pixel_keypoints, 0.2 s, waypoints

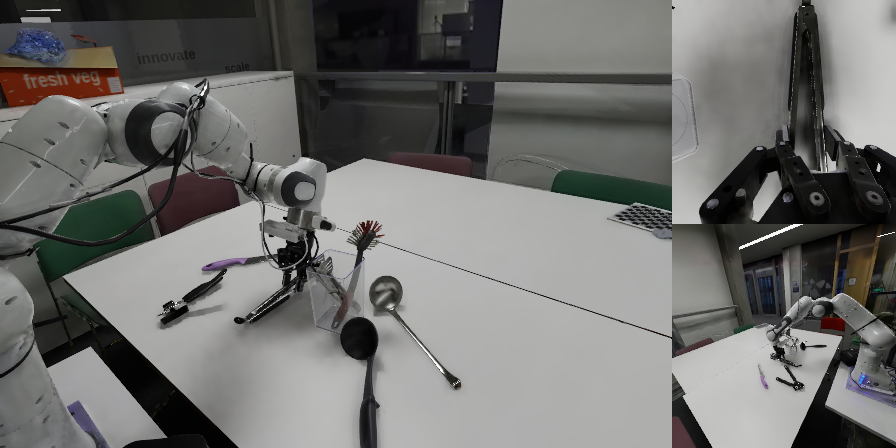R -118 169 1111, -17 98 13, -77 -21 60, 42. Camera 639, -6 -90 -42

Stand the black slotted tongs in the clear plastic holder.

R464530502459596513454591491
